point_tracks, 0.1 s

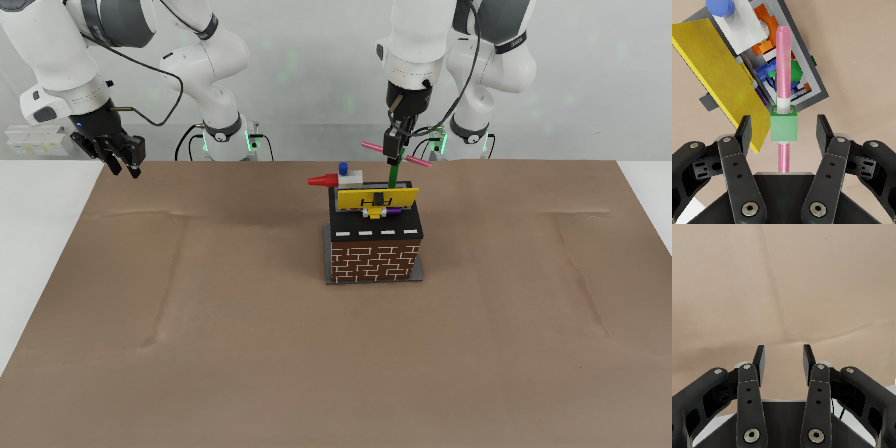R -426 -109 807, -1 60 80, -98 -18 12, 40. L 124 -144 789, 0 59 81, 44 -73 53, 60. Camera 876, 1 -60 -80
0: (98.5, 122.2, 0.712)
1: (139.5, 172.5, 0.804)
2: (112.5, 167.6, 0.811)
10: (407.4, 100.4, 0.692)
11: (405.4, 139.0, 0.810)
12: (391.2, 164.4, 0.768)

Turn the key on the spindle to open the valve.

0: (98.1, 122.5, 0.712)
1: (139.0, 172.9, 0.804)
2: (112.1, 168.0, 0.811)
10: (407.3, 99.2, 0.692)
11: (405.2, 138.4, 0.810)
12: (390.7, 163.4, 0.767)
